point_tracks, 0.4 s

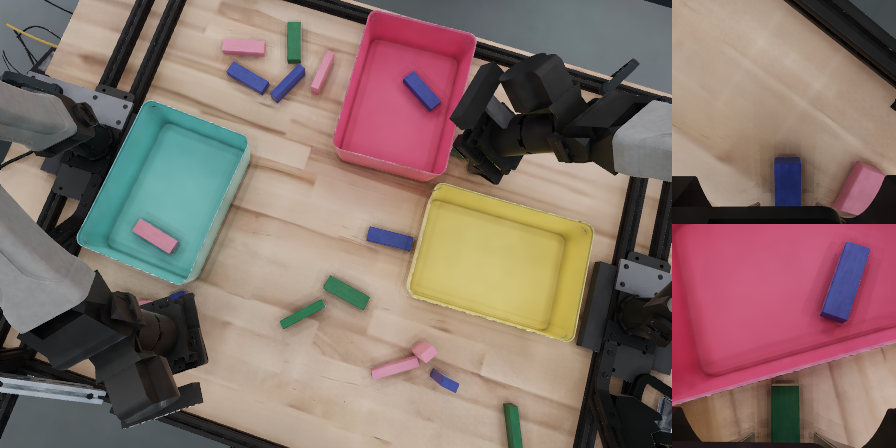R 243 -111 723, -40 -9 91, 52 -84 15, 50. L -245 139 665, 5 32 94, -95 31 -5, 48. Camera 710, 0 -17 -99
0: (540.1, 153.3, 0.613)
1: (470.8, 175.0, 0.717)
2: (490.3, 140.9, 0.728)
10: (140.6, 301.8, 0.552)
11: (156.3, 320.7, 0.663)
12: (199.1, 306.7, 0.667)

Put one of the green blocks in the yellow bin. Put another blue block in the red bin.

0: (538.3, 150.5, 0.614)
1: (468.8, 172.0, 0.718)
2: (488.1, 137.9, 0.728)
10: (147.3, 303.8, 0.563)
11: (160.9, 320.6, 0.676)
12: (203.5, 306.3, 0.680)
